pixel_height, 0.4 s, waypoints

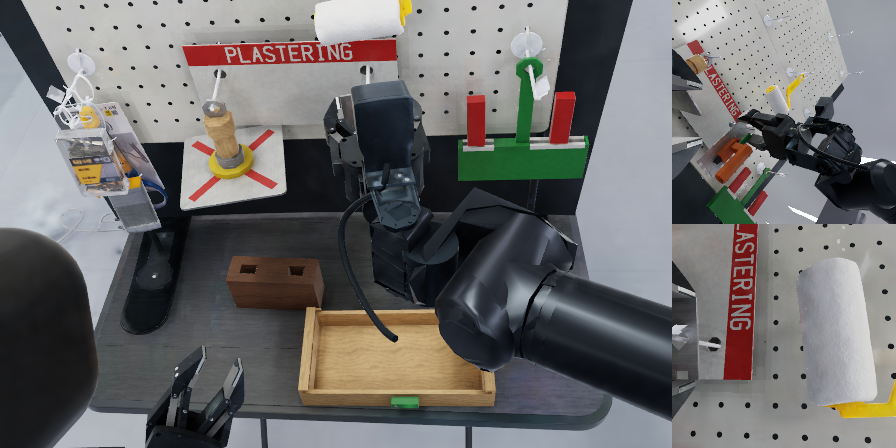R -24 495 574, -11 5 99, 99 3 11, 60. L -211 660 360, 52 -64 57, 81 59 -7, 37. Camera 883, -9 76 64, 99 12 0

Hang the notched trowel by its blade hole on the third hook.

R370103386517512502487 L217368223500500500501
